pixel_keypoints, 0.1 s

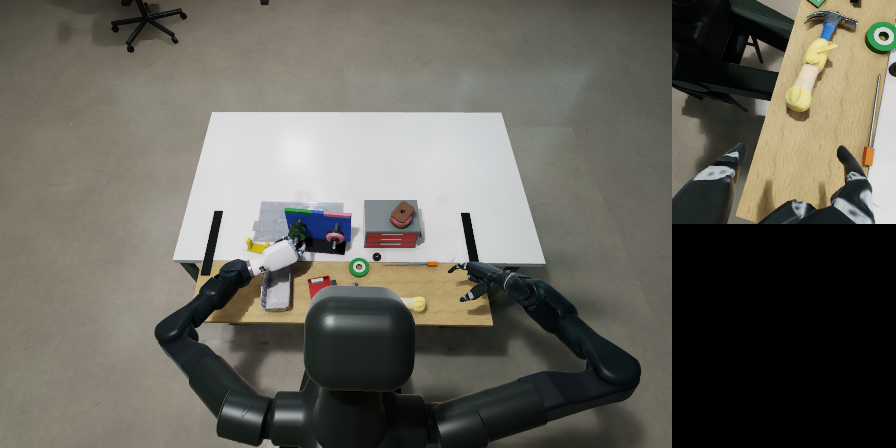R 354 183 1155, -46 59 67, -25 -81 53, 79, tips 8 76 177, 7 170 187, -5 90 119, -23 94 124, -42 95 121. L -138 68 1301, 20 -52 83, 96 -7 -27, 51, tips -14 103 166, -14 176 173, 1 110 113, 22 112 112, 38 116 113. Camera 1257, -1 -53 -85

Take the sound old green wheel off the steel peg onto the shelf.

R649562500628618498612570502t500500500i500500500l500500500 L448560504467527505452528503t500502500i500494500l500500500
